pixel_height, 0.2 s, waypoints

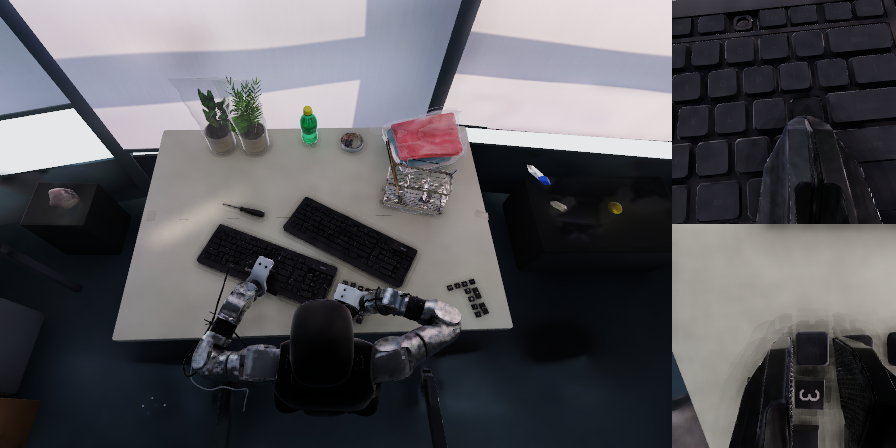R 44 1111 300, -50 85 16, 32 1 95, 20. L -187 1106 410, 32 66 68, 89 3 -45, 0. Camera 1129, 1 89 46, 100 -1 0

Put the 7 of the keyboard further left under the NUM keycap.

R345305030500500501499 L272280000489499502500
